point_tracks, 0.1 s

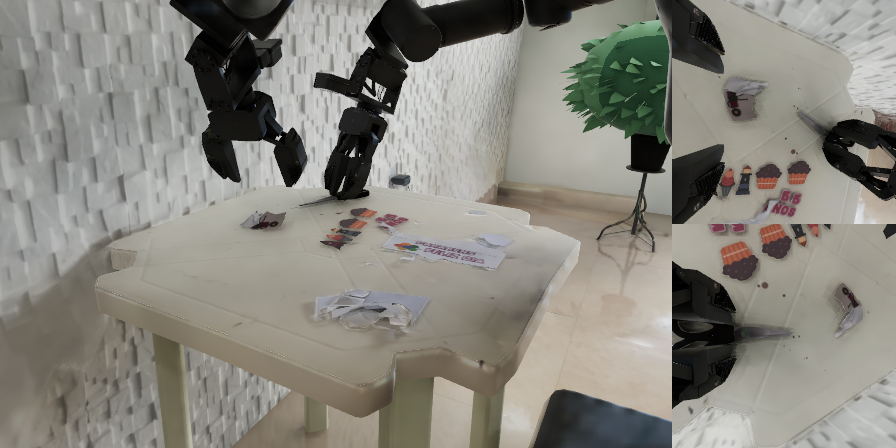R 7 -63 1034, -33 94 9, -58 -27 77, 26. L -115 -58 847, 14 71 69, 95 10 -30, 82. Camera 305, 0 -94 -34
0: (360.0, 133.4, 1.024)
1: (346.6, 194.4, 1.017)
2: (332.9, 189.1, 1.052)
10: (245.4, 125.1, 0.765)
11: (294.1, 190.5, 0.832)
12: (236.4, 185.4, 0.863)

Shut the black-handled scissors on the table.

0: (360.2, 133.3, 1.023)
1: (345.9, 193.9, 1.019)
2: (334.7, 189.6, 1.048)
10: (245.4, 125.2, 0.765)
11: (294.2, 190.6, 0.832)
12: (236.4, 185.5, 0.863)
